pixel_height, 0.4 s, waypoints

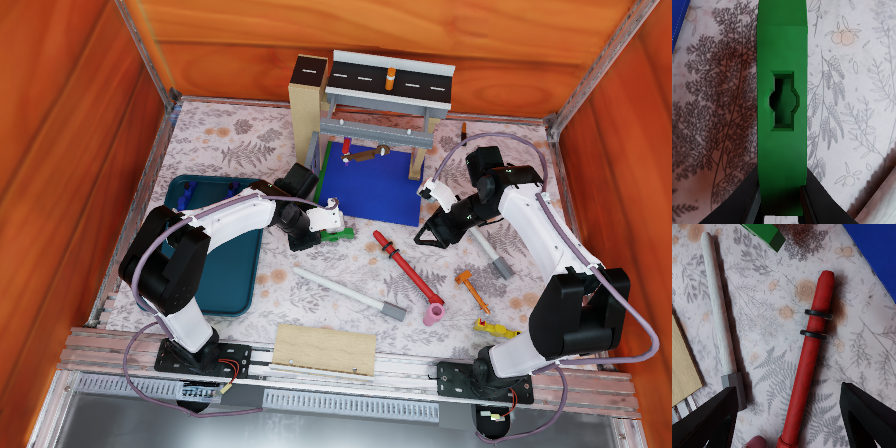R 205 787 397, -58 82 2, 56 37 74, 57. L -34 886 429, 39 92 8, 19 1 -98, 18. Camera 940, 1 88 47, 100 -2 0

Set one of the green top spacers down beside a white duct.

R425233153500500500501 L316240051499500500482
